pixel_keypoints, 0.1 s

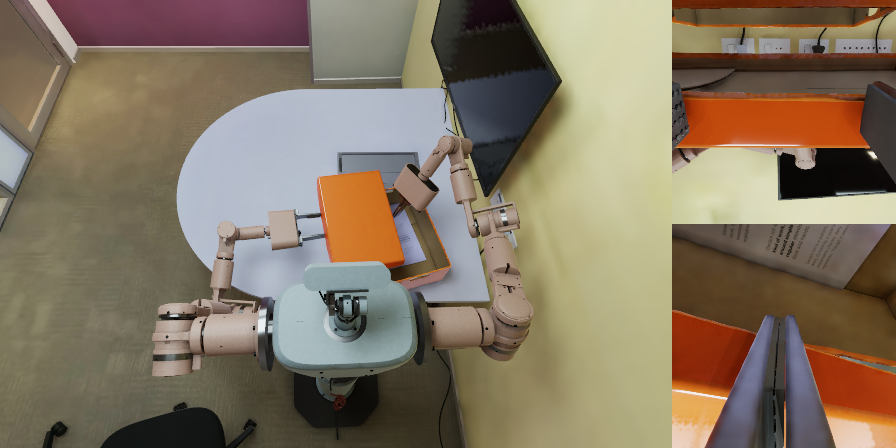R 231 -40 1369, -38 67 64, 59 71 -39, 0. L -62 6 1346, 98 -11 18, -18 -87 46, 81. Camera 1413, 1 -47 -88

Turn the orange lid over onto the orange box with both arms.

R579450500561482500564487500 L456507500486483502492522498
